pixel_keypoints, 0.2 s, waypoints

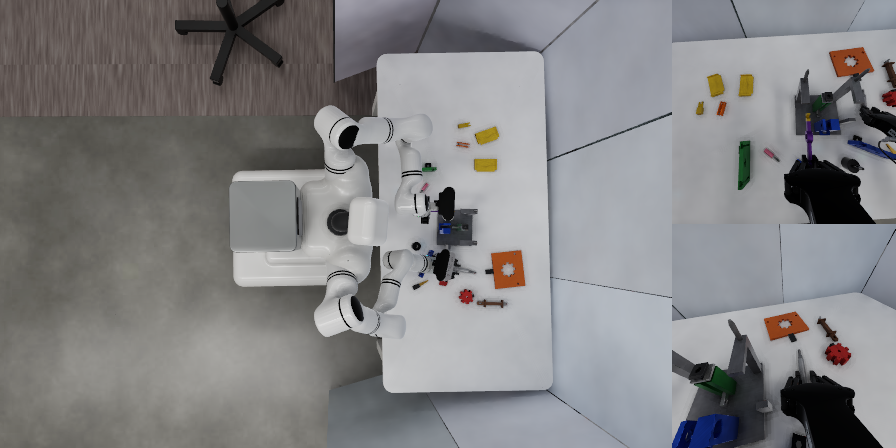R 411 155 1979, 70 14 70, -19 98 -1, 20. L 304 -43 1918, 27 4 96, -3 100 -3, 6. Camera 2007, 0 -3 -100

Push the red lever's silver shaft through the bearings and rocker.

R599562503620561503618574504 L586477500591484500591477500
